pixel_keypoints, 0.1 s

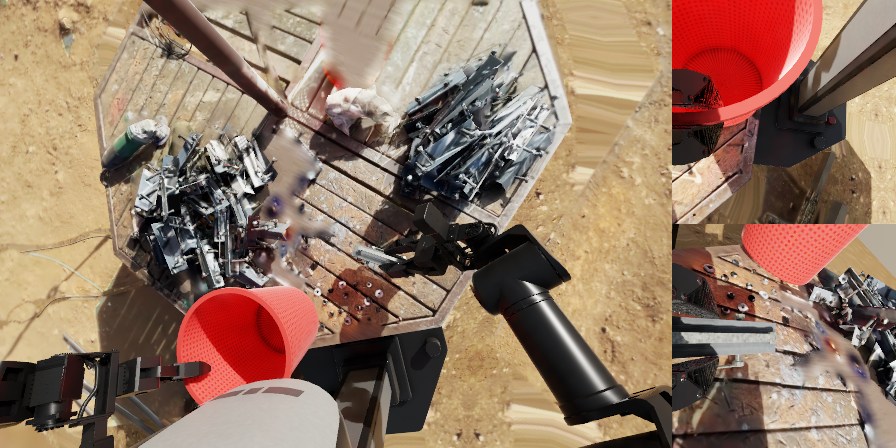R 122 89 769, -62 18 76, 38 -78 50, 38. L -284 313 666, 53 28 80, -82 39 41, 8. Camera 850, -25 -6 -97

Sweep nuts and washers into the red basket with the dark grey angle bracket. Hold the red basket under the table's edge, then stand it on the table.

R581539508541559518543549494 L301745513355735509360732515
